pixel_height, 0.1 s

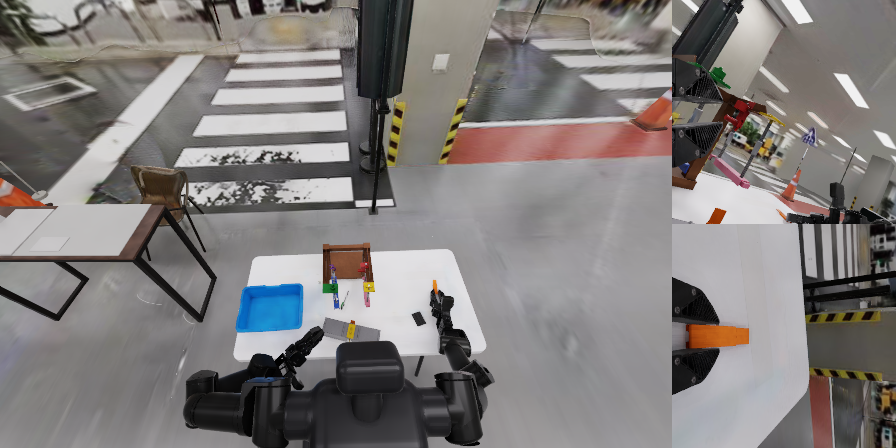R 492 1358 670, 14 39 91, 99 0 -16, 22. L -106 1169 406, 73 -23 65, 45 87 -20, 17. Camera 1376, -2 76 65, 100 3 0

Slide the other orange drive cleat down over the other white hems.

R436292022500500500478 L319331207500500500501
